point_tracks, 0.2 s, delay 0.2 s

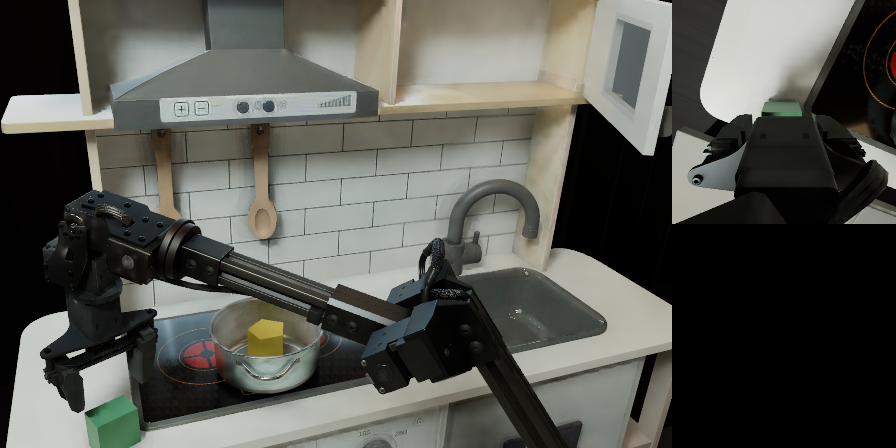R -201 137 552, -8 89 45, 71 -26 65, 50. Camera 417, 3 -92 -39
0: (95.0, 261.6, 0.498)
1: (67.4, 397.0, 0.529)
2: (143.3, 363.2, 0.575)

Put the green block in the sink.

0: (97.5, 274.7, 0.504)
1: (69.5, 408.0, 0.535)
2: (145.8, 373.4, 0.581)
